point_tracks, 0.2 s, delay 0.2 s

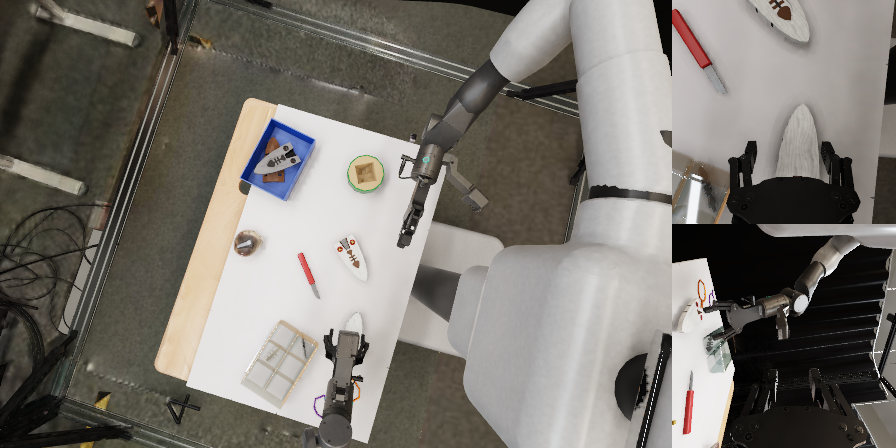R 141 35 682, -35 92 -17, 0 -18 -98, 35. L 27 282 830, 12 -43 89, 98 17 -5, 72. Camera 927, -1 -6 -100
0: (422.0, 188.2, 0.702)
1: (401.7, 242.6, 0.709)
2: (407.3, 239.2, 0.655)
10: (341.9, 376.8, 0.723)
11: (365.0, 339.7, 0.828)
12: (329.0, 332.9, 0.832)

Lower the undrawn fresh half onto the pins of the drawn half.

0: (422.0, 188.2, 0.702)
1: (401.6, 242.6, 0.710)
2: (407.3, 239.1, 0.654)
10: (344.4, 386.7, 0.724)
11: (367.8, 347.4, 0.827)
12: (331.7, 339.1, 0.830)
